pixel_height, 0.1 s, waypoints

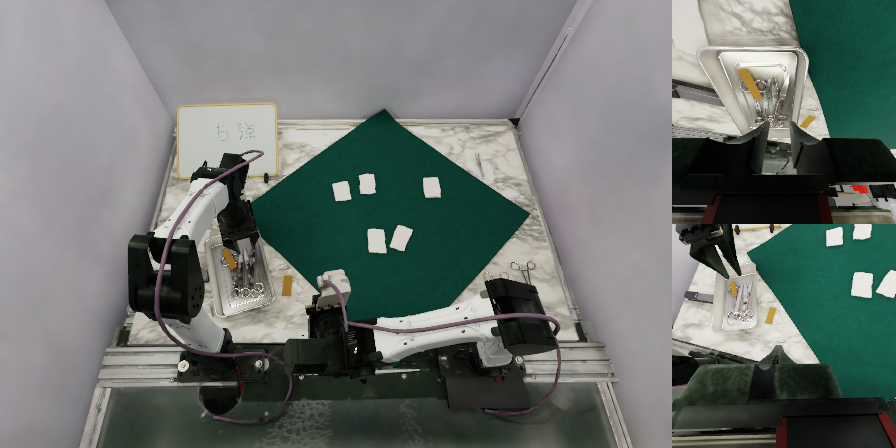R -43 812 250, -31 47 83, 95 19 24, 0. L -230 859 425, -3 100 7, 95 1 30, 35. Camera 950, 0 87 49, 100 0 0

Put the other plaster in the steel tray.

R291290108514470466500 L271256091500517500507
